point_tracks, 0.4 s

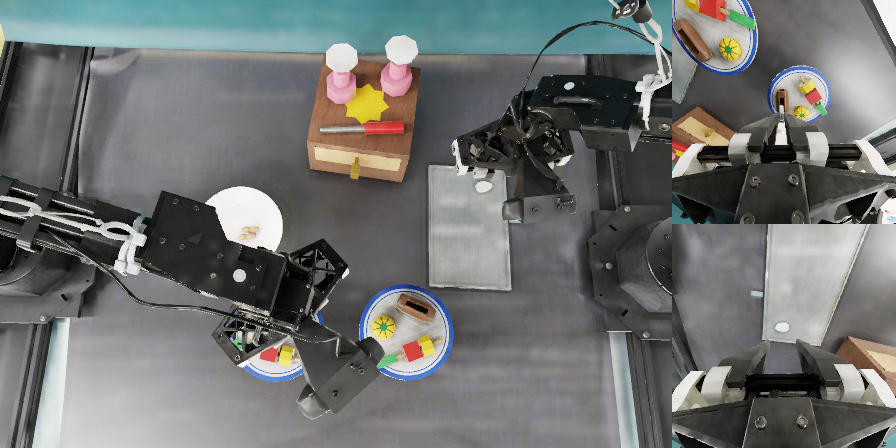R 237 -79 776, 0 28 96, -99 10 -3, 38. L -55 105 632, 2 26 96, -75 64 -16, 5. Camera 787, -1 -29 -96
0: (521.4, 135.7, 0.661)
1: (512.5, 169.6, 0.777)
2: (474.8, 173.4, 0.775)
10: (277.9, 297.4, 0.517)
11: (283.0, 316.6, 0.630)
12: (298.6, 302.9, 0.634)

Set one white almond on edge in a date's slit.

0: (521.2, 136.0, 0.662)
1: (513.2, 170.0, 0.778)
2: (475.0, 174.0, 0.776)
10: (281.3, 299.3, 0.521)
11: (286.2, 315.9, 0.636)
12: (298.8, 305.2, 0.639)
